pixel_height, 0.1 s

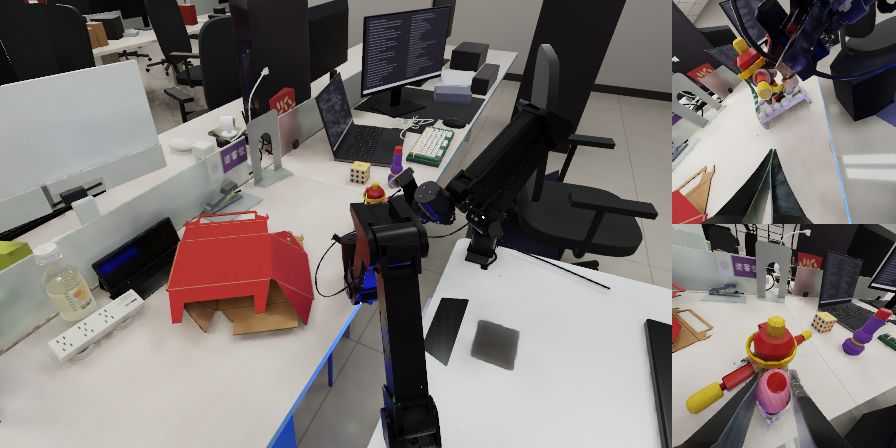R 145 579 895, -63 29 72, 71 -16 69, 32. L 77 636 785, 16 27 95, 83 49 -28, 0. Camera 688, 0 59 81, 100 0 0

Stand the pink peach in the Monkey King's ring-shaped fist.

R389202108506498499468 L365244052500500500500
